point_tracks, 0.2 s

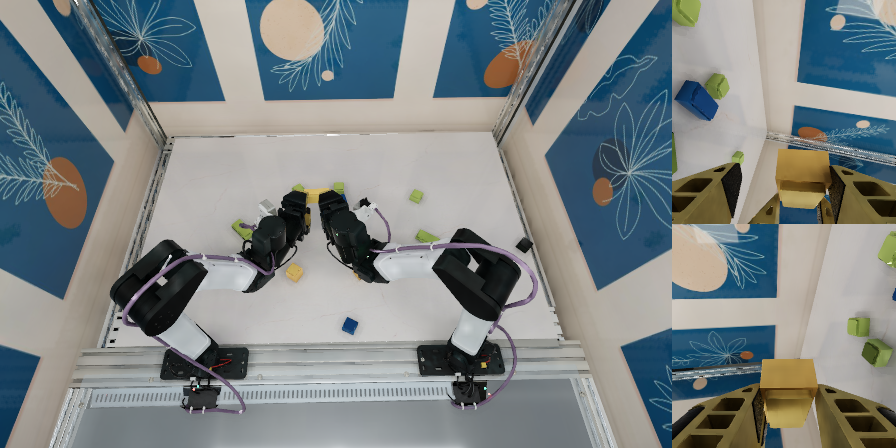R -27 -62 932, -34 -69 64, 10 65 75, 32. L -75 -54 943, 39 -70 60, -5 -67 -74, 55. Camera 939, 0 -52 -86
0: (342.1, 232.9, 0.855)
1: (324.1, 192.1, 0.912)
2: (326.5, 206.5, 0.951)
10: (284.1, 236.8, 0.871)
11: (304.8, 192.3, 0.915)
12: (308.1, 213.2, 0.971)

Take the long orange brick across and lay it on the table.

0: (342.1, 232.8, 0.855)
1: (324.2, 192.9, 0.914)
2: (326.4, 205.7, 0.949)
10: (285.9, 233.0, 0.867)
11: (307.6, 188.2, 0.907)
12: (310.9, 208.5, 0.963)
